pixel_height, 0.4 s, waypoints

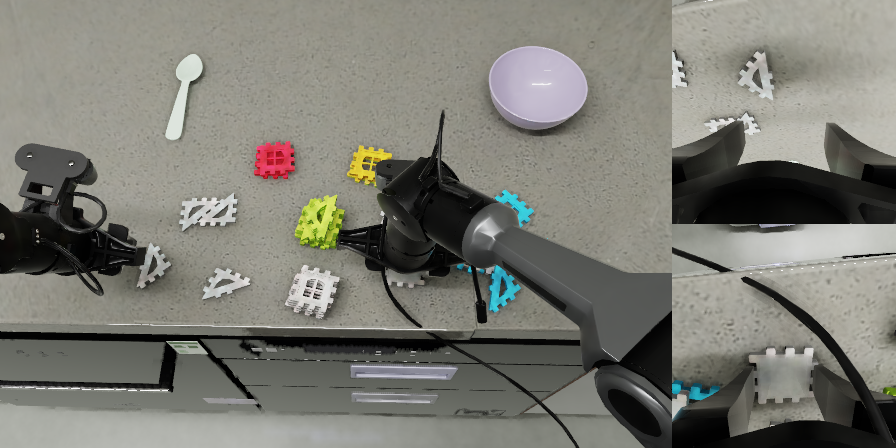R 69 701 290, -6 99 11, -99 -7 11, 47. L -298 624 291, 14 89 43, -98 5 22, 62. Camera 715, -3 89 45, 100 3 0

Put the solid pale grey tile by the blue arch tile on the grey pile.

R407262028499500500455 L101243090500500501501
